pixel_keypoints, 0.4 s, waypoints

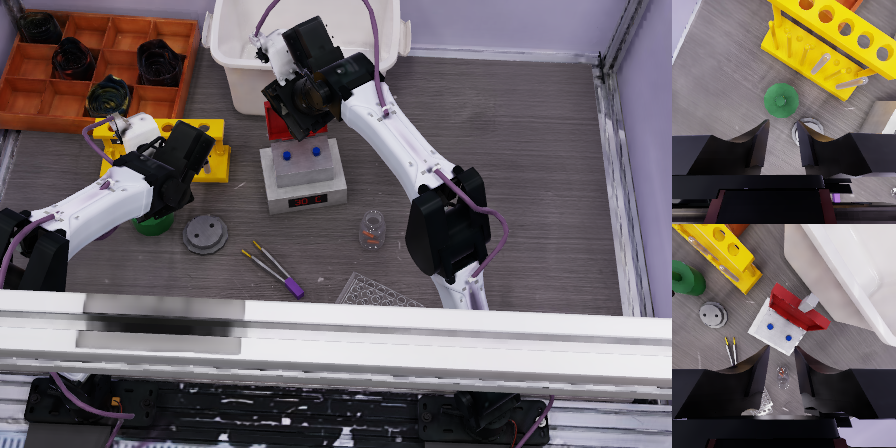R -54 -165 1355, -37 -1 93, 73 -62 29, 39. L -301 -40 1382, -40 -13 91, 85 -43 31, 43. Camera 1284, 0 -50 -87

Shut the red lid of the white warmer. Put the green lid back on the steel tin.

R469326491440301493478291486 L331475503331445501295474500
